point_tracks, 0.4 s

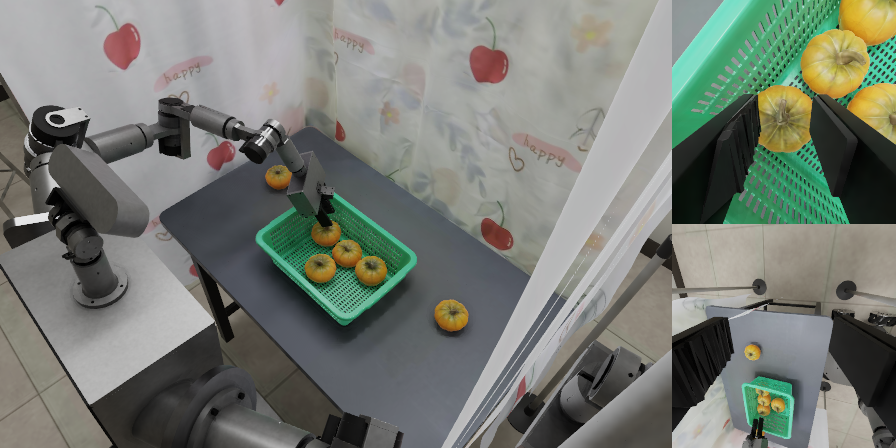R 287 266 649, 20 48 86, -66 71 -24, 72. L -24 -22 1278, 38 63 67, -13 76 -64, 35. Camera 1065, 0 -65 -76
0: (570.3, 410.3, 0.546)
1: (570.6, 396.4, 0.660)
2: (531.9, 452.1, 0.638)
10: (307.4, 184.2, 1.197)
11: (325.2, 223.6, 1.260)
12: (328.2, 208.0, 1.295)

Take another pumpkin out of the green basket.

0: (570.0, 410.5, 0.546)
1: (570.4, 396.6, 0.660)
2: (531.7, 452.2, 0.638)
10: (307.8, 189.4, 1.217)
11: (324.6, 228.6, 1.279)
12: (328.8, 213.3, 1.313)
